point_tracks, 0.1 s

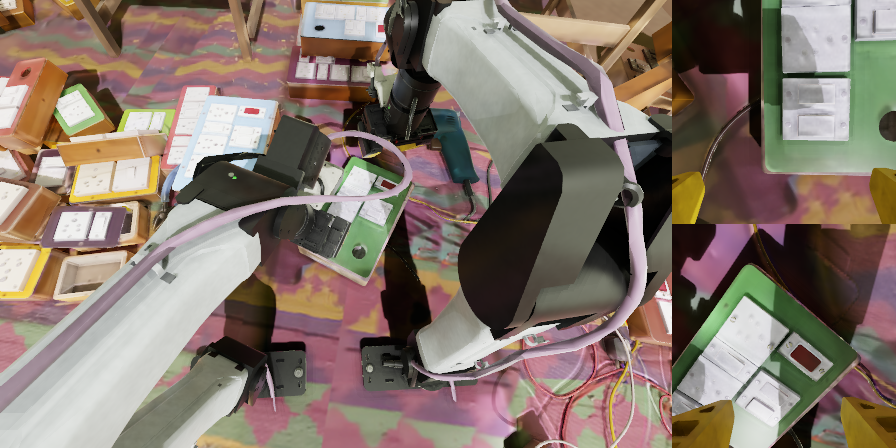R 95 -140 505, -6 25 97, 97 -21 12, 56. L -45 -1 477, 14 6 99, 90 41 -15, 85. Camera 564, 2 -41 -91
0: (408.1, 103.6, 0.389)
1: (367.8, 151.5, 0.500)
2: (407.0, 144.3, 0.509)
10: (289.1, 217.1, 0.359)
11: (337.3, 235.8, 0.469)
12: (284.2, 211.1, 0.485)

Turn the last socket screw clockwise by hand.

0: (408.2, 103.4, 0.388)
1: (367.8, 151.2, 0.500)
2: (407.1, 144.0, 0.509)
10: (287.0, 213.1, 0.347)
11: (338.6, 232.2, 0.456)
12: (284.1, 206.3, 0.474)
